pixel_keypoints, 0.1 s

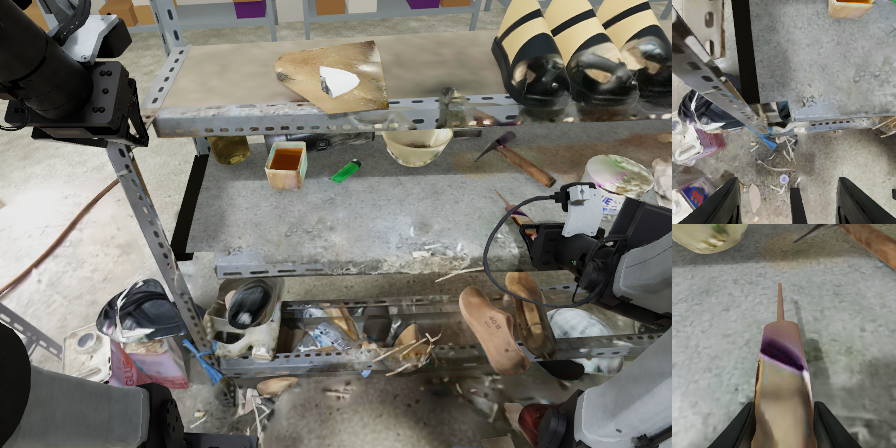R 338 10 659, -17 -33 93, 99 -3 17, 28. L -249 -101 443, 5 25 97, 100 1 -5, 46. Camera 558, -3 -68 -74

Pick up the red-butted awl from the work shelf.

R764543428696503443706502438 L202270500311369500259369500
